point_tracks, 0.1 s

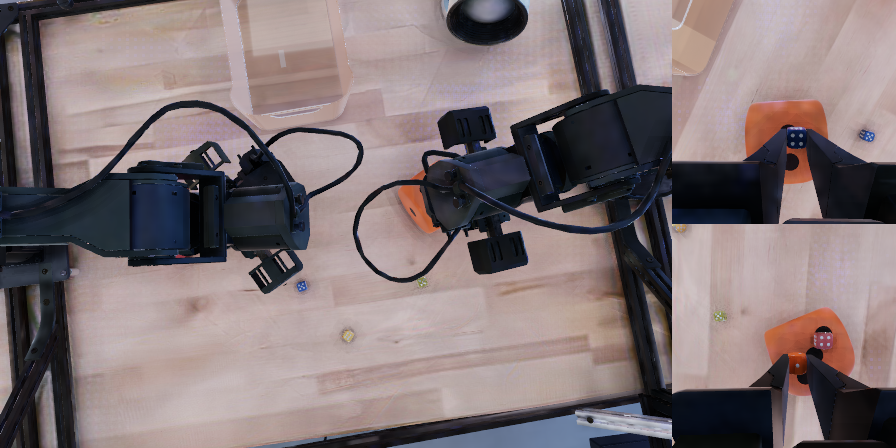R 151 -29 591, -24 14 96, -22 -97 9, 13. L -98 -12 596, 20 -7 98, 58 81 -6, 13. Camera 703, -1 -9 -100
0: (508.7, 180.0, 0.476)
1: (455.6, 214.0, 0.590)
2: (449.5, 189.1, 0.593)
10: (220.3, 220.4, 0.478)
11: (268.3, 225.3, 0.595)
12: (254.0, 204.9, 0.597)

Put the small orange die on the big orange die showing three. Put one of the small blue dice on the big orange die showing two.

0: (502.5, 182.0, 0.489)
1: (451.0, 210.1, 0.603)
2: (447.4, 195.5, 0.605)
10: (223.3, 222.2, 0.490)
11: (267.0, 222.4, 0.607)
12: (258.5, 210.2, 0.608)
